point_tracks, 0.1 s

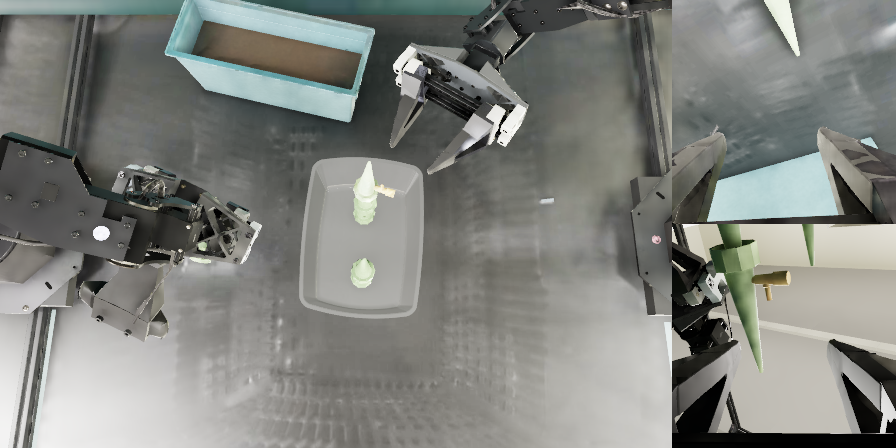R 92 -84 551, -60 80 -7, 78 55 -31, 48. L -157 -18 598, 2 -10 99, -90 -43 -3, 48. Camera 686, -3 -24 -97
0: (480.3, 65.1, 0.560)
1: (394.0, 133.5, 0.561)
2: (444.2, 164.1, 0.540)
10: (172.0, 218.4, 0.478)
11: (181.2, 196.9, 0.597)
12: (232.4, 221.4, 0.598)

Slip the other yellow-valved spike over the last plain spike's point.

0: (531.0, 104.4, 0.545)
1: (433.7, 171.0, 0.574)
2: (492.8, 210.3, 0.530)
10: (172.1, 173.2, 0.488)
11: (174.1, 192.7, 0.607)
12: (226.3, 209.0, 0.606)
